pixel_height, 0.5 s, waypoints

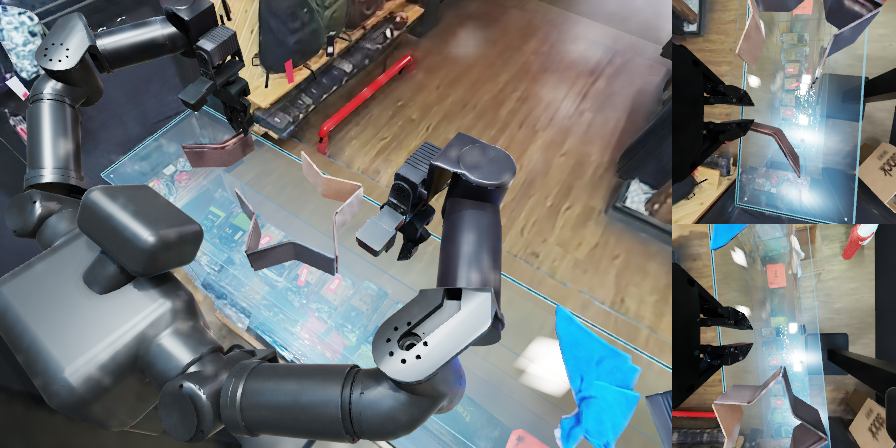R 127 703 383, -1 100 0, -75 -1 66, 25. L -255 744 782, 2 100 3, -84 0 55, 25. Camera 890, 0 84 54, 100 0 0

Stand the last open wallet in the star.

R396250188500500500501 L228125139508525492501
